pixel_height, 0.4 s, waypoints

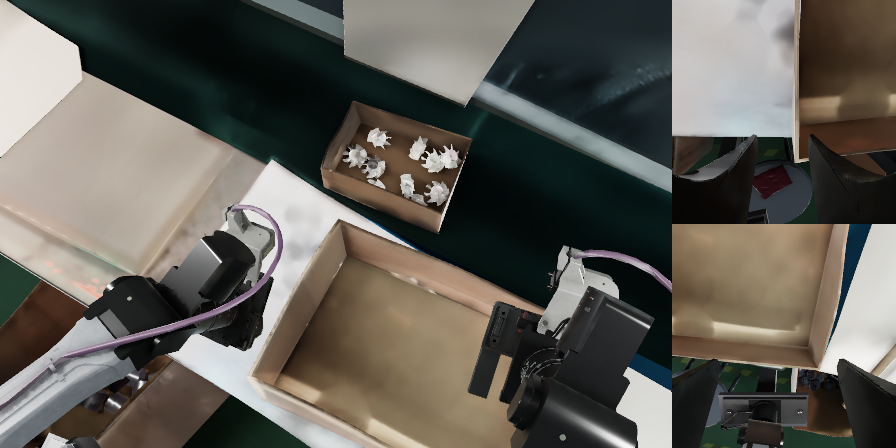R 215 725 145, 17 86 48, 95 -1 -32, 87. L -125 867 255, 34 86 39, 89 -16 -44, 38. Camera 1050, 0 91 42, 100 0 0

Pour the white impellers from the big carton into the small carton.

done
